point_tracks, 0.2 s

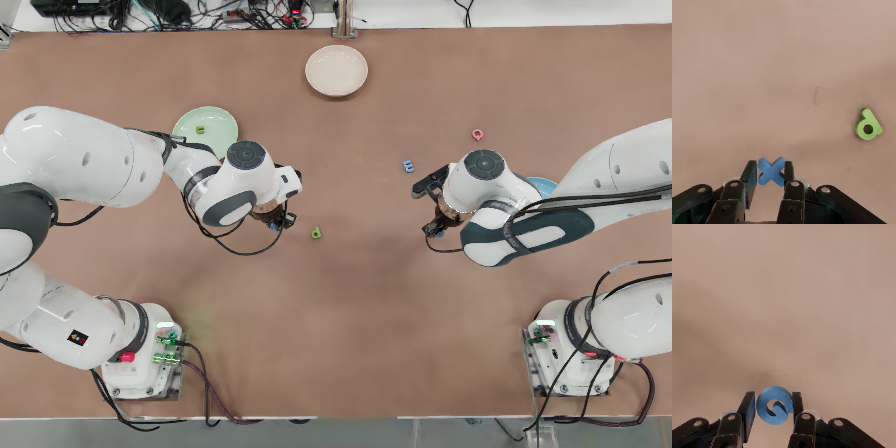R 271 14 1049, 0 35 94, 84 -52 19, 32. L -162 3 1057, 1 34 94, 95 29 -11, 23. Camera 1057, -1 -34 -94
0: (451.3, 212.2, 0.936)
1: (431.4, 234.5, 1.044)
2: (446.9, 224.4, 1.054)
10: (267.0, 208.3, 0.944)
11: (282.4, 227.6, 1.054)
12: (267.3, 222.8, 1.059)

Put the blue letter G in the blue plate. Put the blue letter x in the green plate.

0: (468.6, 205.4, 0.928)
1: (451.3, 224.5, 1.040)
2: (458.1, 221.7, 1.042)
10: (256.4, 194.7, 0.944)
11: (268.9, 214.3, 1.056)
12: (261.9, 212.1, 1.058)
